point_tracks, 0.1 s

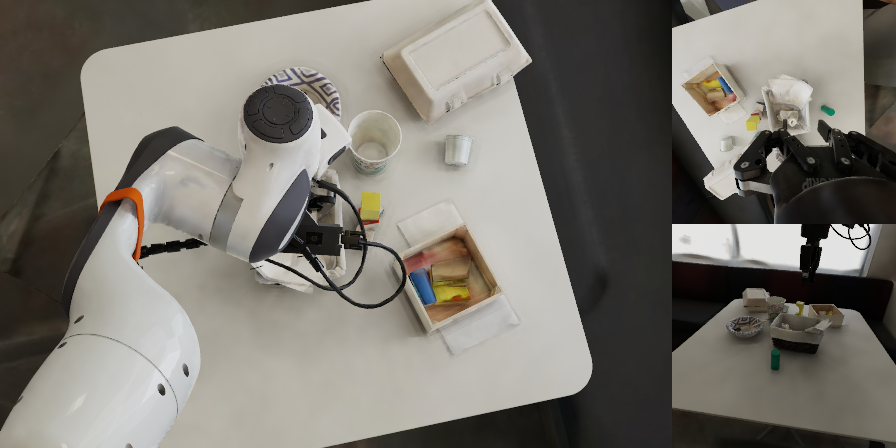R -74 -22 1108, -5 26 97, -100 -9 -3, 58. Camera 1311, 0 -24 -97
0: (281.9, 182.4, 0.992)
1: (311.0, 211.1, 1.109)
2: (255.6, 206.0, 1.107)

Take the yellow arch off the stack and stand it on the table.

0: (319.7, 170.5, 1.018)
1: (346.5, 198.2, 1.135)
2: (292.5, 195.0, 1.134)
